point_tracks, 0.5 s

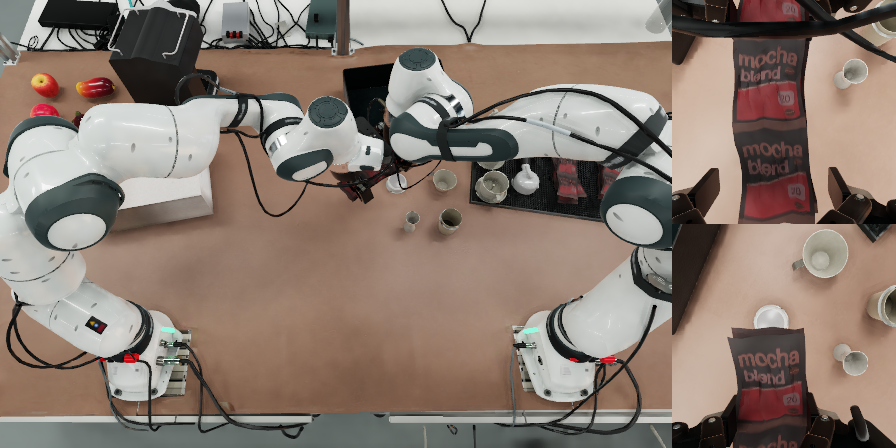R 146 -161 1145, -1 43 90, 59 73 -34, 57. L 44 -96 1115, 18 29 94, 57 75 -34, 90. Camera 1187, -1 -40 -92
0: (398.6, 133.8, 1.036)
1: (382.8, 152.0, 1.158)
2: (401.7, 172.3, 1.132)
10: (346.1, 166.4, 1.002)
11: (366.3, 201.9, 1.097)
12: (340.9, 170.9, 1.134)

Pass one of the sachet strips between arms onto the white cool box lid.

0: (398.4, 133.4, 1.034)
1: (388.7, 155.7, 1.150)
2: (397.5, 165.6, 1.138)
10: (348.6, 165.0, 1.002)
11: (368.8, 200.0, 1.098)
12: (343.1, 168.9, 1.134)
